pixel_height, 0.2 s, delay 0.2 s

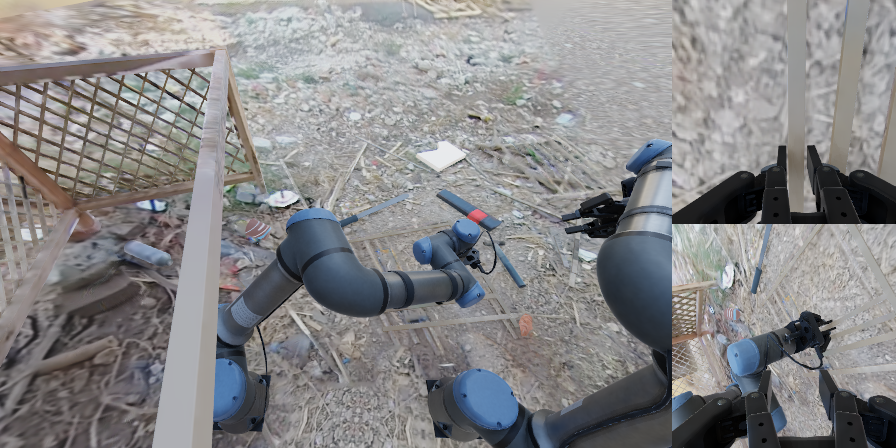R 636 556 473, -78 60 19, 54 79 -29, 42. L 378 907 491, 1 100 0, 18 0 -98, 19. Camera 920, -1 76 65, 100 1 0

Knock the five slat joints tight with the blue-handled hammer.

R568225360500500500501 L437281015500500500481
